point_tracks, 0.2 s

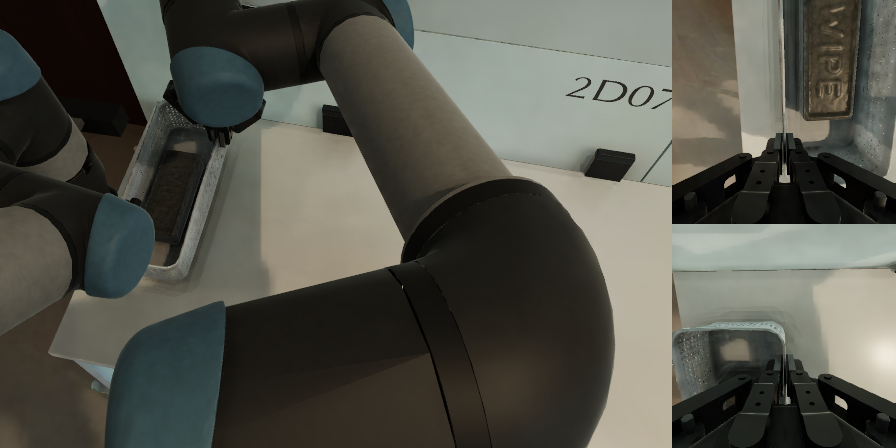R -154 -121 838, -6 47 88, 98 21 -4, 3. L -277 9 769, 6 49 87, 98 15 -15, 4. Camera 754, 0 -48 -88
0: (210.2, 71.5, 0.732)
1: (211.7, 131.4, 0.838)
2: (228.8, 134.9, 0.837)
10: (67.2, 177.3, 0.665)
11: (118.7, 233.2, 0.768)
12: (100.9, 230.2, 0.771)

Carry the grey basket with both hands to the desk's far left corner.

0: (210.1, 75.4, 0.739)
1: (212.9, 134.8, 0.844)
2: (227.4, 137.8, 0.844)
10: (68.7, 180.0, 0.669)
11: (118.2, 235.5, 0.772)
12: (103.2, 233.1, 0.775)
